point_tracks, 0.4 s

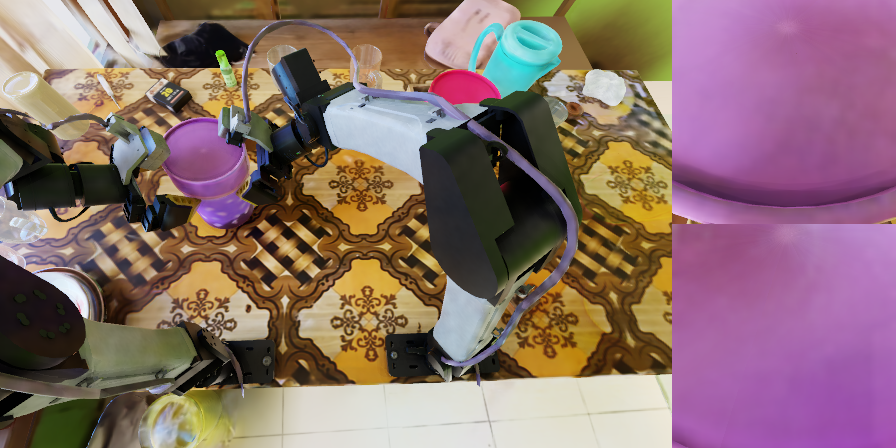R -167 -97 513, -86 34 39, -16 -89 42, 94. L -260 -72 483, 65 -16 74, 55 78 -31, 94. Camera 574, 2 -38 -93
0: (296.3, 139.5, 0.466)
1: (243.3, 196.9, 0.488)
2: (242.2, 145.0, 0.537)
10: (90.8, 185.3, 0.393)
11: (195.5, 207.1, 0.465)
12: (169.9, 157.4, 0.500)

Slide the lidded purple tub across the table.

0: (322.3, 153.3, 0.438)
1: (262.8, 212.7, 0.456)
2: (256.2, 153.6, 0.497)
10: (124.9, 196.3, 0.383)
11: (227.6, 217.1, 0.448)
12: (201.5, 164.6, 0.486)
